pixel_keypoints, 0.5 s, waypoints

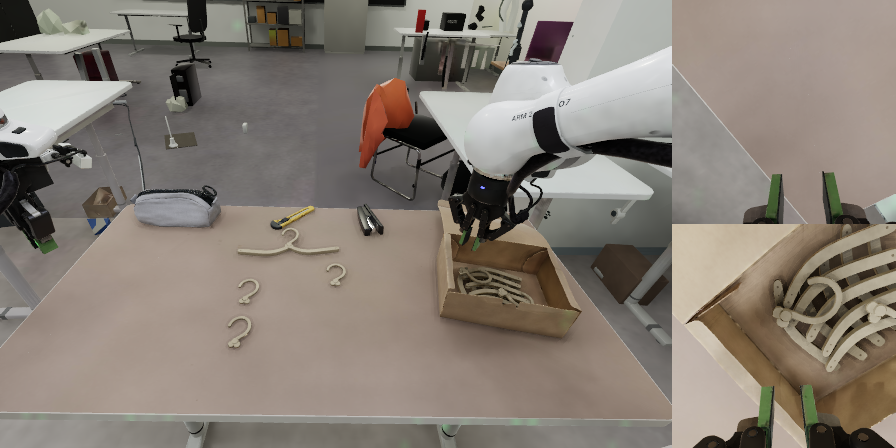R 282 36 698, -3 80 61, 70 45 -56, 17. L -515 33 585, -3 80 60, 86 32 -38, 29. Camera 577, 3 -80 -60

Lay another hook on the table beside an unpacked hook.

R678492547649549545668565541 L171439500216534502203522498
